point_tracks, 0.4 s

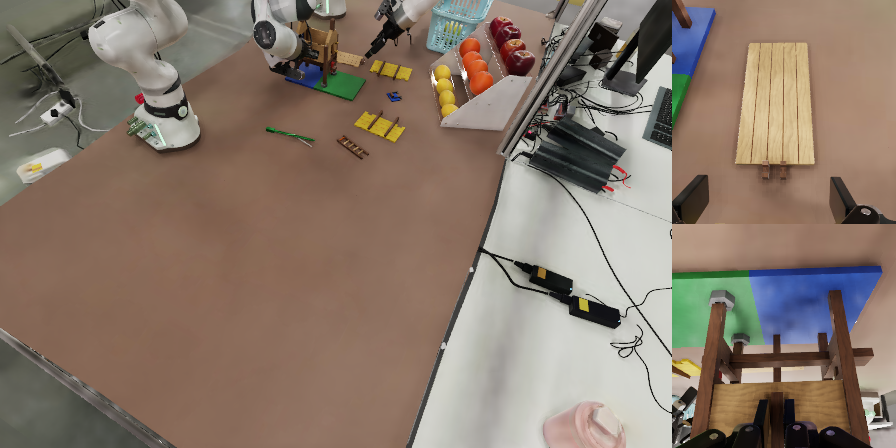R -98 -623 1322, 28 -29 92, -92 -36 17, 13. L 138 -716 1499, -61 30 73, 32 -76 57, 89. Camera 862, 6 -57 -82
0: (296.7, 48.2, 1.212)
1: (313.4, 54.6, 1.319)
2: (305.1, 52.1, 1.325)
10: (390.3, 31.3, 1.411)
11: (372.7, 44.9, 1.530)
12: (365.8, 57.7, 1.468)

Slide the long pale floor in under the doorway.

0: (296.7, 47.9, 1.212)
1: (313.4, 54.4, 1.319)
2: (305.1, 51.8, 1.324)
10: (380.3, 34.2, 1.432)
11: (363.8, 47.3, 1.551)
12: (356.5, 60.2, 1.489)
